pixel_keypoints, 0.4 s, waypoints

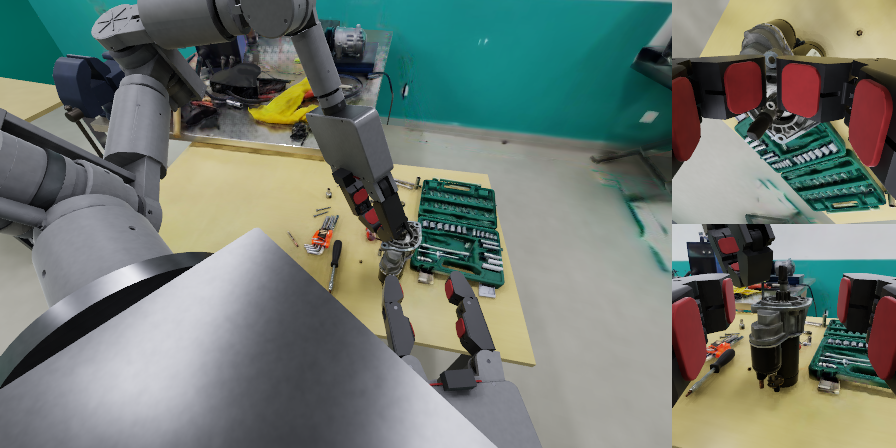R 164 115 551, -6 -77 64, 100 -4 4, 106. L 103 19 654, 36 74 57, -46 -39 80, 2. Base. Head 46 48. Camera 690, 0 -67 -75

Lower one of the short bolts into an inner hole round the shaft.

R604689500554593500617588500 L529450504543512499548516507 B500500500
